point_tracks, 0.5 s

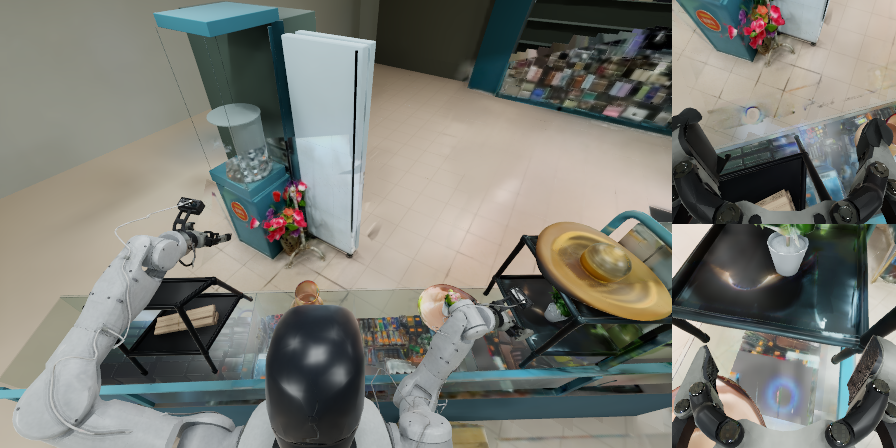R 624 323 945, 90 11 42, 23 70 -68, 120. L -411 30 916, 17 -17 97, 98 16 -14, 120. Camera 1105, 0 -70 -71
0: (494.1, 319.0, 0.895)
1: (504.1, 299.8, 0.992)
2: (531.9, 337.7, 0.897)
10: (187.7, 241.3, 0.799)
11: (232.1, 236.4, 0.906)
12: (193.7, 229.5, 0.926)

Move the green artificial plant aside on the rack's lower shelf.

0: (506.1, 318.4, 0.906)
1: (517.1, 303.0, 0.994)
2: (539.3, 331.5, 0.921)
